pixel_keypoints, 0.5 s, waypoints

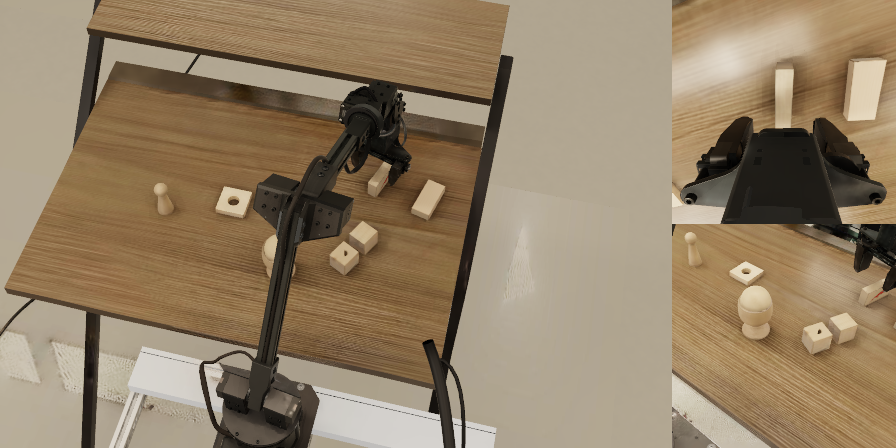R 62 -84 1397, -1 56 83, 85 44 -28, 49. Camera 1182, 0 -55 -84

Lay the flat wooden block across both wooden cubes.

R582356500555418501599446501
